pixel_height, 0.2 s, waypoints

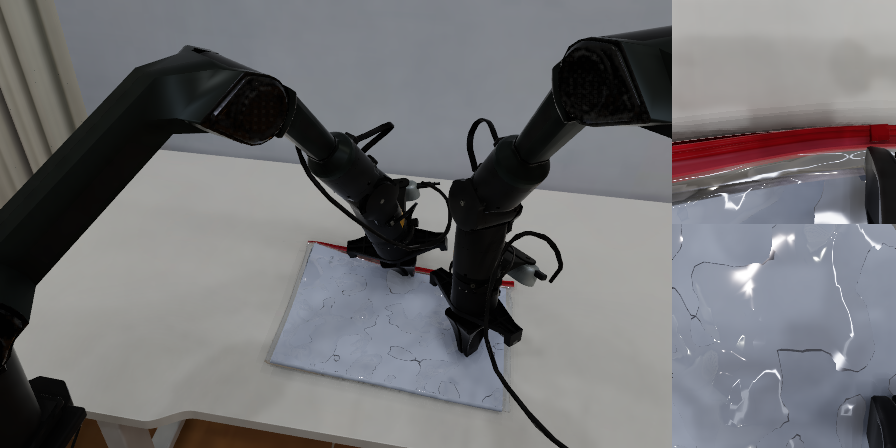R 177 615 514, 4 100 -7, 55 -8 -83, 0. L 110 616 665, 33 90 30, 94 -27 -22, 0. Camera 635, 0 62 78, 100 0 0

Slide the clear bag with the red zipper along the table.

R454354002502500502500 L383280000493497510500
